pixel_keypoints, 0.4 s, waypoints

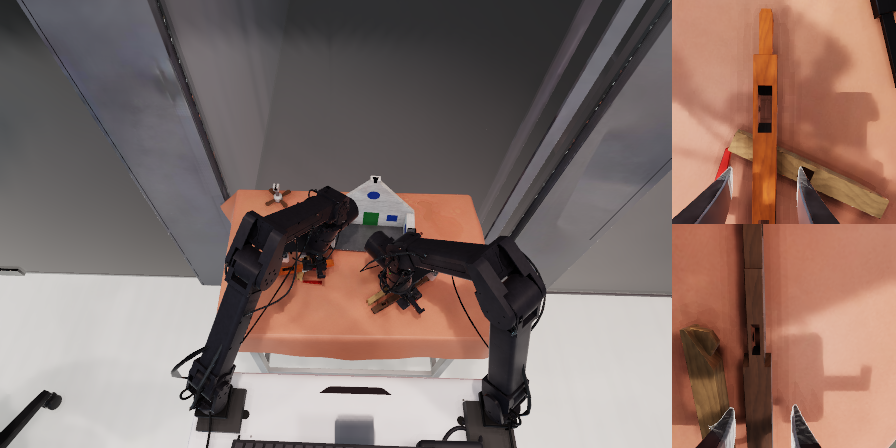R 159 183 1040, 12 50 86, 51 71 -49, 30. L -81 101 1074, -37 56 74, -19 -82 53, 38. Camera 991, 0 -57 -82

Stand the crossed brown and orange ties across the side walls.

R561583515556600512565618516 L486526515469548514473576514
